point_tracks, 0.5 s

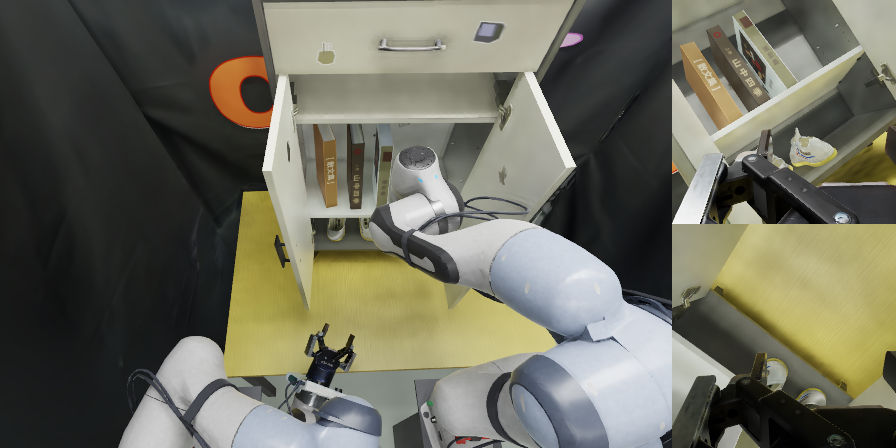R 180 34 1001, 8 47 88, -77 59 -24, 88. L 14 311 1097, 42 -89 18, 83 46 31, 86. Camera 1343, -2 -53 -85
0: (406.4, 214.8, 0.896)
1: (416.8, 224.8, 1.014)
2: (387.8, 248.7, 0.988)
10: (323.4, 368.2, 1.075)
11: (355.2, 335.7, 1.114)
12: (325.5, 322.5, 1.080)

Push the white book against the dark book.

0: (406.3, 205.2, 0.969)
1: (411.9, 217.3, 1.091)
2: (388.7, 240.7, 1.051)
10: (323.2, 370.8, 1.067)
11: (355.5, 338.4, 1.106)
12: (325.8, 324.8, 1.073)
